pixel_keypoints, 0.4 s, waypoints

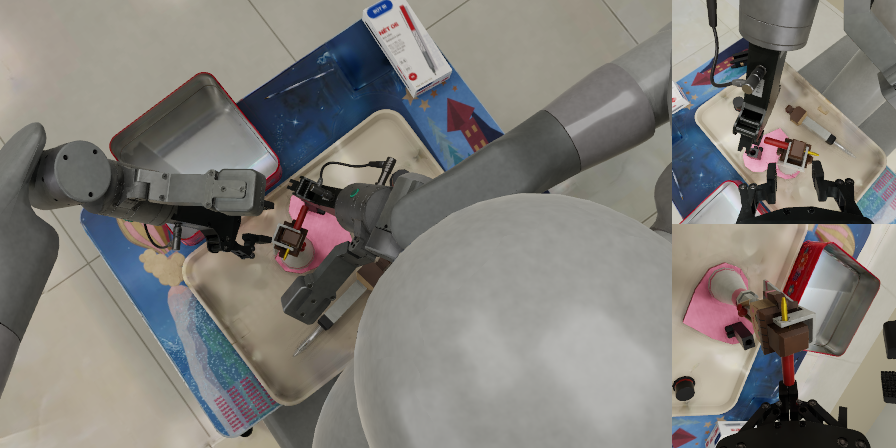R -32 -34 1059, -40 -12 91, -82 -40 -42, 0. L -91 -3 986, 68 16 71, -6 98 -17, 34. Camera 1241, 0 -16 -99

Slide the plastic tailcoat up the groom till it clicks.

R522447503489440503476431503 L341469500422527500425466500
